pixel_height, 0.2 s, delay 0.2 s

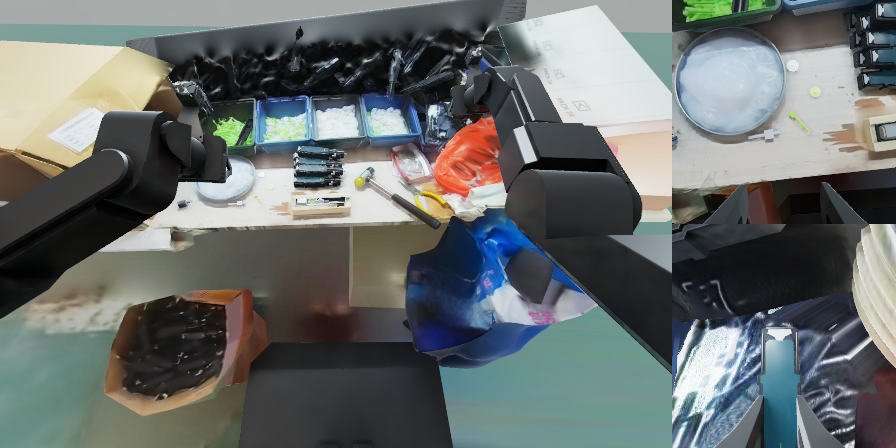R 312 441 594, -7 81 58, 99 1 12, 18. L -220 358 321, 2 87 49, 100 0 -5, 39. Base. Camera 528, 0 87 50, 100 0 0

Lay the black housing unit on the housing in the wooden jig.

R457110097496500499493 L217169170500500500501 B500500500
